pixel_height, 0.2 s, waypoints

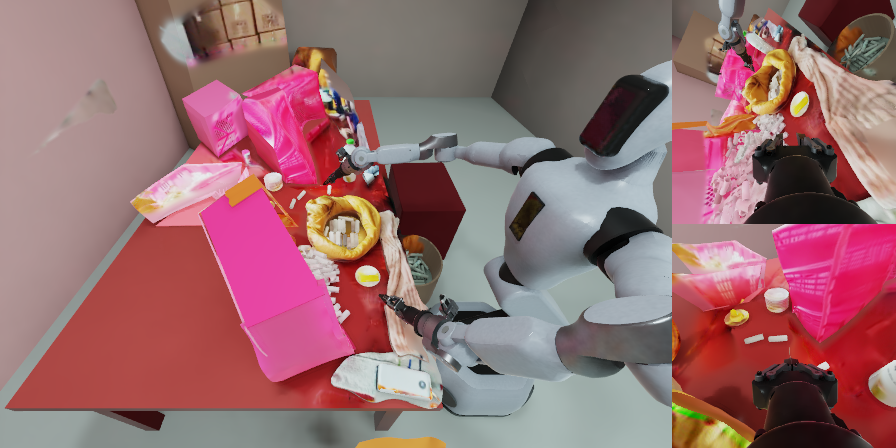R -62 844 1164, -60 73 32, 48 1 88, 1. L 160 808 471, -46 53 71, 59 78 -20, 29. Camera 948, 0 70 72, 100 0 0

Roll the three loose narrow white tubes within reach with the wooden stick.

R321184103500499500499 L383299140500500500502
